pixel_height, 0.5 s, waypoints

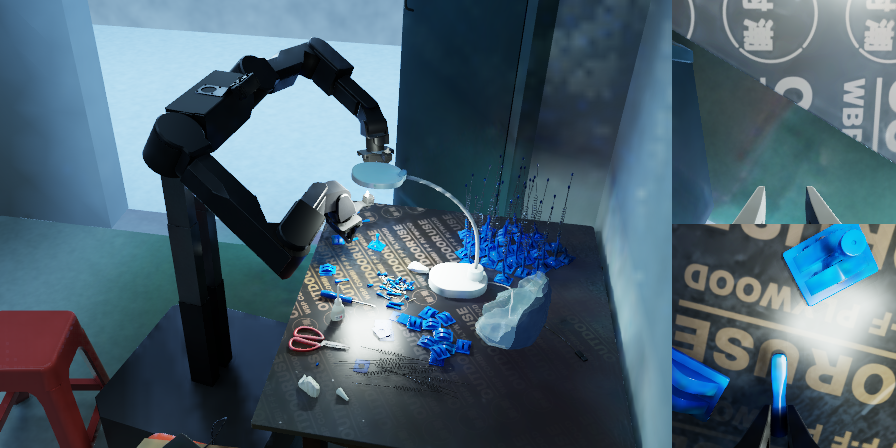R 35 1158 1619, 20 96 17, 55 3 -83, 8. L 130 1136 1918, 8 96 -25, -94 -1 -34, 20. Camera 1204, 0 56 83, 100 0 0

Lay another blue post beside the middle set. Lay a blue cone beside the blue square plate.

R352234039498488499492 L378176072500500499501
